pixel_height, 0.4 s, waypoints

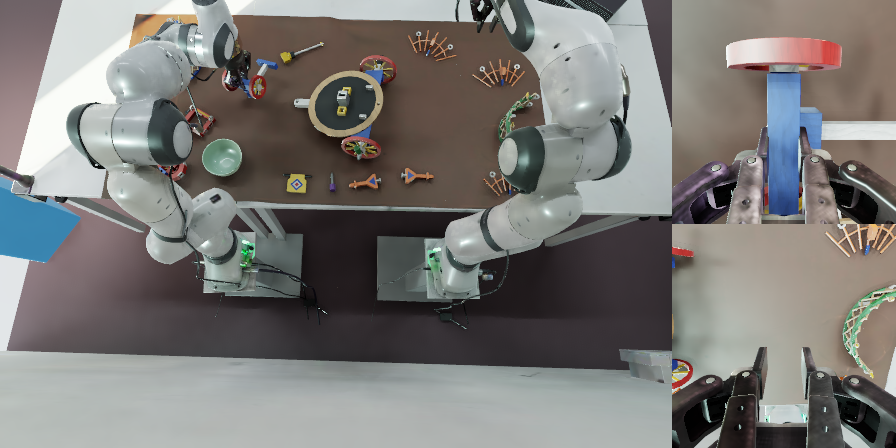R 405 767 751, 4 100 -2, 100 -4 -2, 30. L -318 1031 774, 3 100 2, 45 -3 89, 23. Camera 1142, 0 97 25, 100 0 0

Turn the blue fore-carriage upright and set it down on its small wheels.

R486027375500500500499 L259094140484527446477
